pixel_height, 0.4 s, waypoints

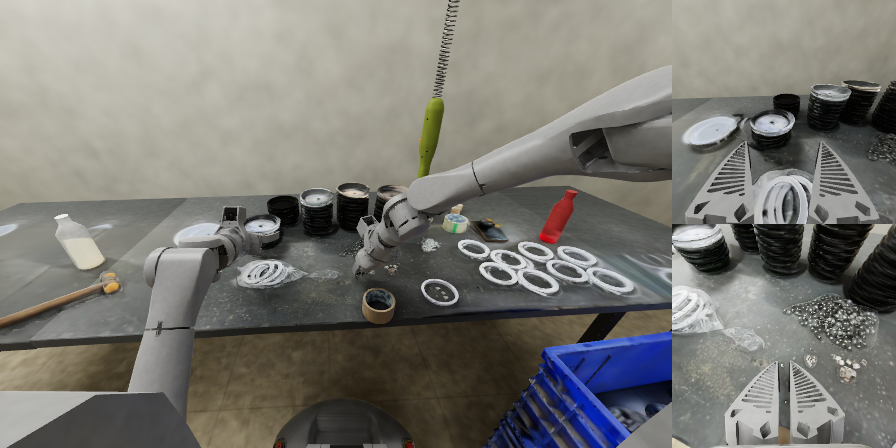R 74 533 609, -21 87 45, 91 0 42, 18. L -254 422 668, 0 42 91, 100 1 0, 118. Base. Camera 567, 0 50 87, 100 1 0

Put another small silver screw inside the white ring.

R358275018500500500501 L258235144500500500501 B500500500
